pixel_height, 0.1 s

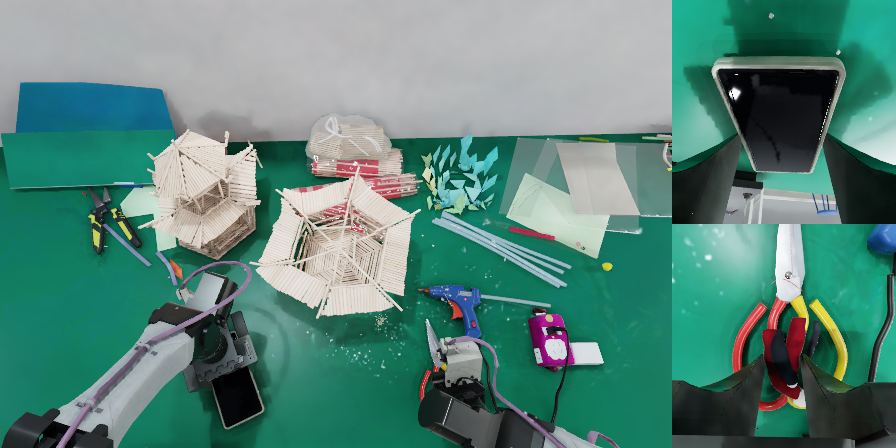R 217 866 66, -9 82 56, 98 -1 17, 35. L -194 864 105, 1 100 0, 91 -1 41, 79. Camera 889, 1 90 44, 100 -1 0

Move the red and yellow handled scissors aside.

R449394022502502500465 L228378020498500501460
